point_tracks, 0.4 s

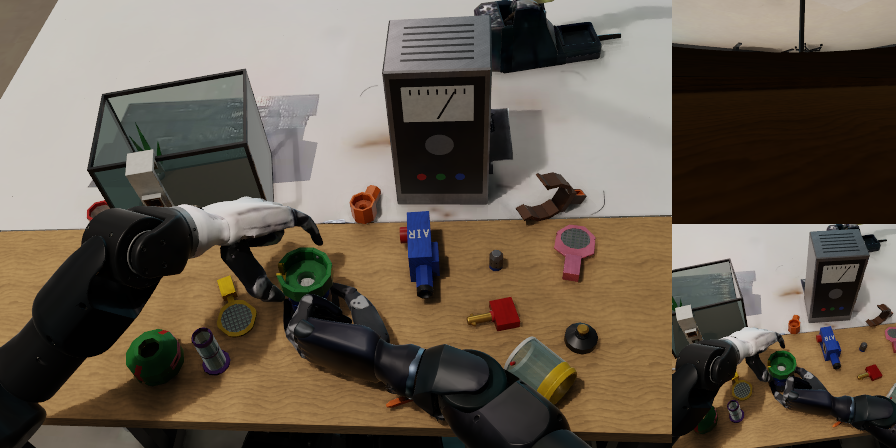R -28 84 827, -33 -52 79, -92 37 -14, 47, tips -18 69 182, -20 138 190, -26 87 129, -44 91 126, -64 96 121. L -47 52 806, 51 71 48, 51 -71 49, 74, tips 9 80 159, 8 176 161, 19 114 109, 37 109 105, 54 114 103. Camera 710, -14 -63 -76
0: (346.7, 364.5, 0.733)
1: (338.2, 284.2, 0.832)
2: (285.5, 306.3, 0.822)
3: (-0.018, 0.069, 0.182)
4: (-0.020, 0.138, 0.190)
5: (-0.026, 0.087, 0.129)
6: (-0.044, 0.091, 0.126)
7: (-0.064, 0.096, 0.121)
10: (234.6, 193.5, 0.748)
11: (316.9, 240.4, 0.829)
12: (272.7, 300.5, 0.783)
13: (0.009, 0.080, 0.159)
14: (0.008, 0.176, 0.161)
15: (0.019, 0.114, 0.109)
16: (0.037, 0.109, 0.105)
17: (0.054, 0.114, 0.103)

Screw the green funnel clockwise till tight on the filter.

0: (346.3, 374.5, 0.736)
1: (319.4, 303.2, 0.833)
2: (303.9, 309.9, 0.831)
3: (-0.018, 0.068, 0.182)
10: (235.3, 202.4, 0.742)
11: (309.1, 262.2, 0.809)
12: (294.8, 286.7, 0.790)
13: (0.009, 0.084, 0.159)
14: (0.009, 0.169, 0.163)
16: (0.036, 0.109, 0.105)
